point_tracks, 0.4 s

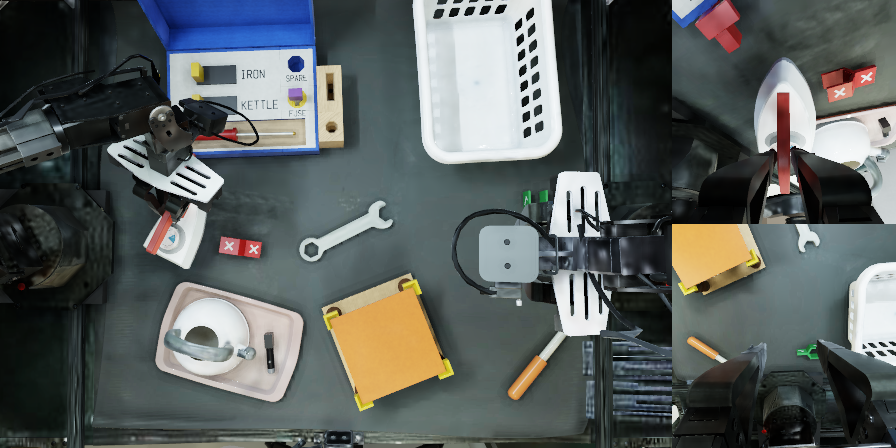R 209 30 576, -23 3 97, -1 -100 3, 44. L -238 -13 743, -15 53 84, 89 44 -12, 10. Camera 857, -1 -4 -100
0: (602.3, 252.9, 0.459)
1: (523.8, 279.5, 0.575)
2: (522.6, 222.2, 0.577)
10: (159.1, 162.8, 0.643)
11: (179.4, 219.5, 0.741)
12: (161.6, 210.4, 0.745)

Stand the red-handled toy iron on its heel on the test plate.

0: (602.5, 252.7, 0.459)
1: (523.8, 279.5, 0.575)
2: (522.5, 222.0, 0.577)
10: (219.3, 159.3, 0.587)
11: (234.2, 231.9, 0.673)
12: (229.5, 221.2, 0.685)
